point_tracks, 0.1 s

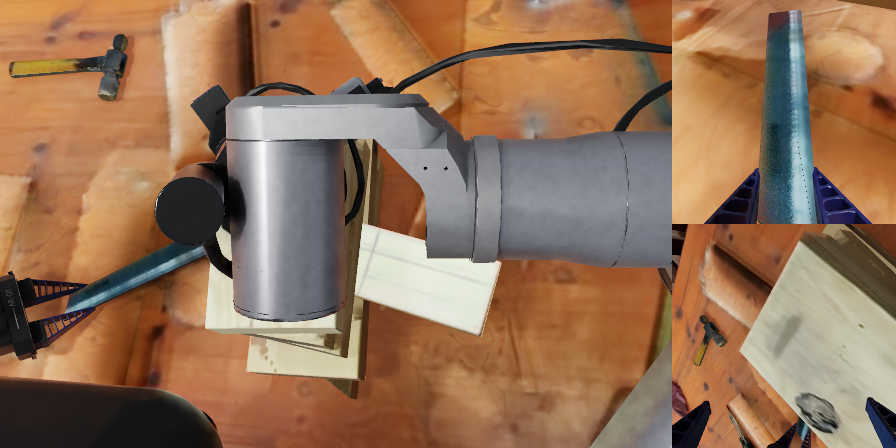R -71 -57 659, -11 -20 97, 57 79 23, 102. L -362 108 982, 90 -27 35, 39 85 -35, 34. Camera 891, -22 -28 -94
0: (262.7, 183.5, 0.543)
1: (224.2, 113.7, 0.646)
2: (299.3, 215.6, 0.673)
10: (-3.9, 325.0, 0.940)
11: (90.2, 315.4, 0.972)
12: (80.3, 281.9, 0.991)

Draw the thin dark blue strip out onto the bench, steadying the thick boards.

0: (345.2, 190.0, 0.550)
1: (266.0, 121.0, 0.639)
2: (364.3, 193.6, 0.683)
10: (-1.8, 324.9, 0.945)
11: (94.3, 324.4, 0.973)
12: (79.3, 273.3, 1.001)
